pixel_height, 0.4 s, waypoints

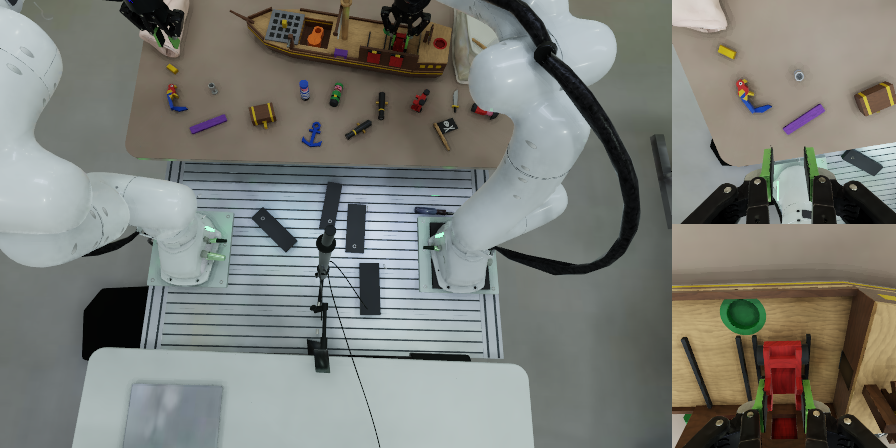R 196 917 785, -3 99 -17, 98 0 -19, 32. L -389 751 639, 0 100 0, 98 0 -20, 30. Camera 1003, 1 97 25, 100 -1 0

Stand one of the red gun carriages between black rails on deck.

R399042080500500500468 L168040252500500500499
